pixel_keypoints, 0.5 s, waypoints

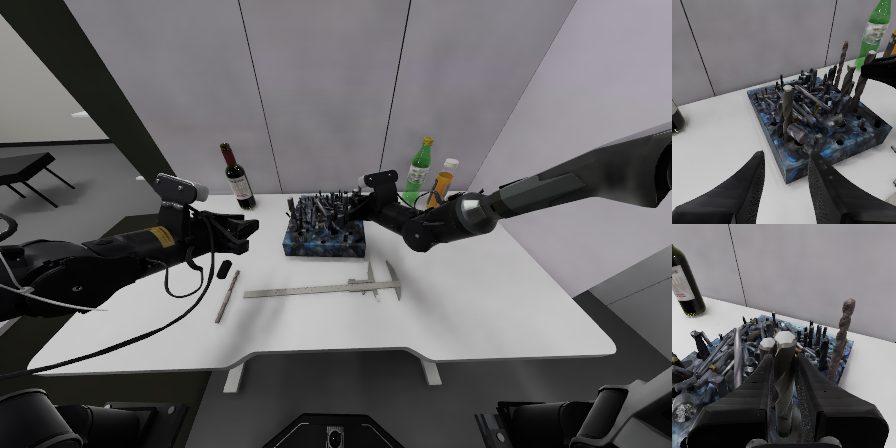R 54 -64 503, -48 -34 81, 87 -30 39, 16. L -180 -2 374, 38 -24 89, 91 29 -31, 32. Camera 456, 0 -73 -68

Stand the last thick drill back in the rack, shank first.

R549499532516478532522475519 L342528500421505498400492502
